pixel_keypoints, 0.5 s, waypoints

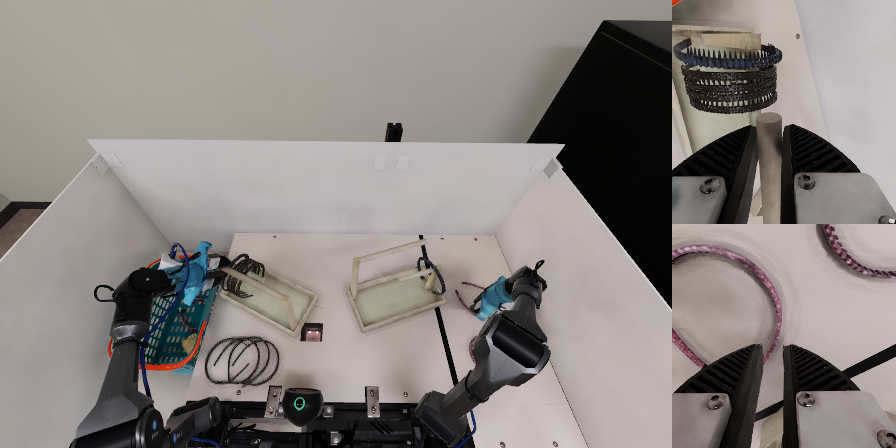R 458 266 904, -9 49 87, -66 62 -42, 14. L -315 125 776, 31 -3 95, 32 -94 -13, 17. Camera 923, 1 -64 -77

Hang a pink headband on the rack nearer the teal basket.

R662609509642619508637633502 L354579500390561501388571499
